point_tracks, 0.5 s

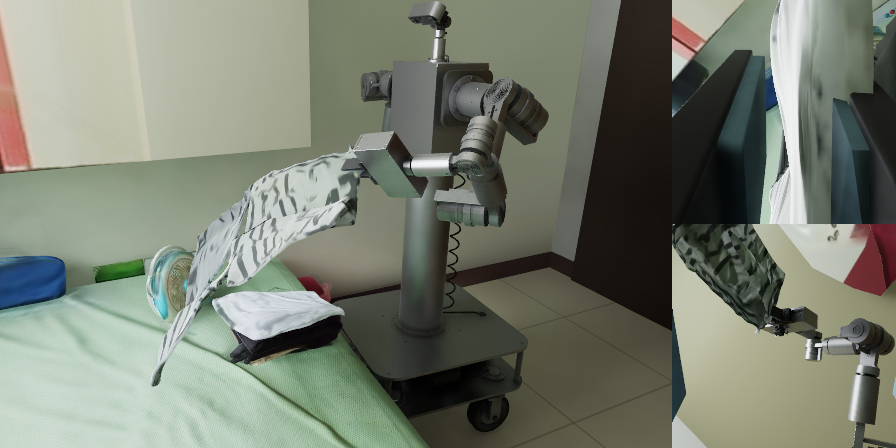R -27 -124 1768, -3 30 -95, 83 54 14, 55. L 33 -121 1070, -73 -5 68, 54 57 62, 11. Camera 923, 0 -94 -34
0: (330.0, 181.8, 1.883)
1: (319.6, 183.3, 1.763)
2: (337.2, 194.8, 1.773)
10: (396.6, 166.3, 0.988)
11: (355.1, 172.5, 1.079)
12: (347.4, 163.2, 1.060)

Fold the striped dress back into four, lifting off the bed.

0: (329.9, 181.8, 1.882)
1: (319.6, 183.3, 1.763)
2: (337.1, 194.8, 1.773)
10: (392.3, 191.3, 1.019)
11: (351.1, 177.2, 1.099)
12: (348.1, 171.2, 1.085)
